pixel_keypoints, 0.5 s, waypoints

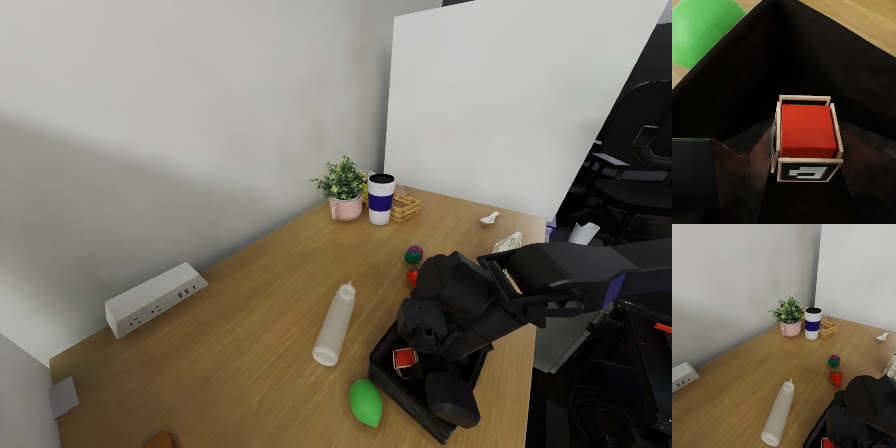R 120 230 387, -49 70 53, 14 -53 84, 30. Camera 652, -4 -85 -53

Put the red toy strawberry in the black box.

R626655504573736486569676519
